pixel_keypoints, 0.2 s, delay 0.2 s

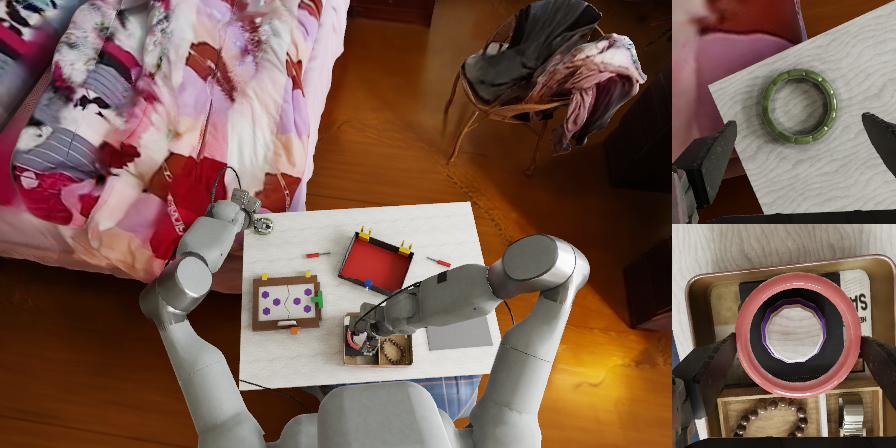R 77 327 1277, -25 40 88, 11 -89 43, 81. L -258 2 1460, 12 8 99, 96 26 -14, 81. Camera 1391, -1 -44 -90

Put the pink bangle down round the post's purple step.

R539658514525692514527646511 L412496500439508500409494501
